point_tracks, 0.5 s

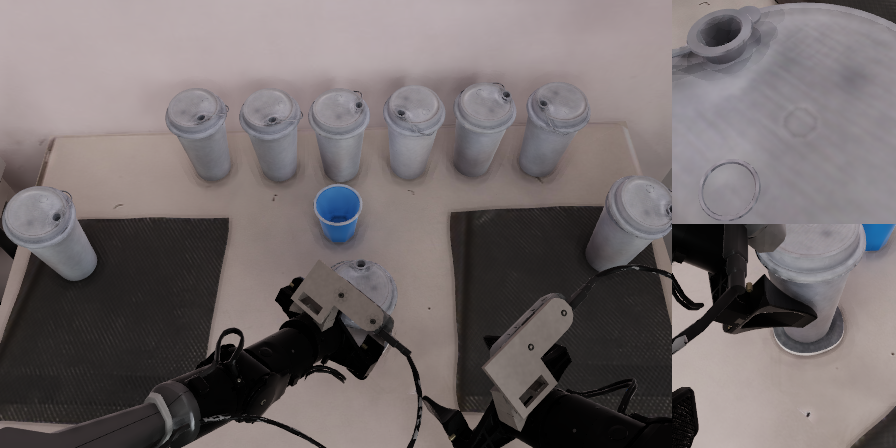R 135 159 652, -50 -14 86, 74 -59 33, 93. L 23 116 807, 53 -16 83, 74 57 -37, 93. Camera 848, -3 -51 -86
0: (558.6, 425.2, 0.549)
1: (428.8, 414.6, 0.634)
2: (501.4, 341.9, 0.671)
10: (299.0, 343.9, 0.707)
11: (387.1, 342.6, 0.786)
12: (321.7, 287.9, 0.827)

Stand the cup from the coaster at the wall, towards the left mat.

0: (558.6, 425.2, 0.549)
1: (428.5, 415.1, 0.633)
2: (501.8, 341.5, 0.671)
10: (298.8, 341.9, 0.702)
11: (388.8, 339.6, 0.779)
12: (322.5, 284.3, 0.821)
